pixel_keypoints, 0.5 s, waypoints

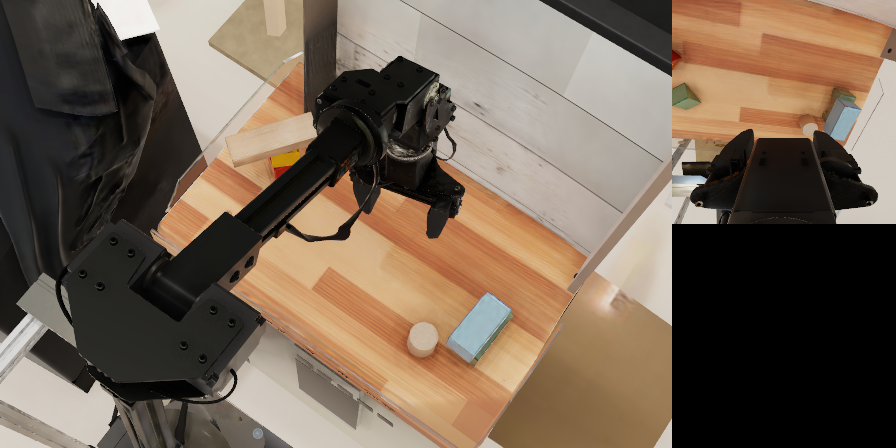R 59 -14 784, 3 54 84, 91 34 -25, 56. Camera 870, 0 -37 -93

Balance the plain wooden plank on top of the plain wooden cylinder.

R523304512488400516556462512
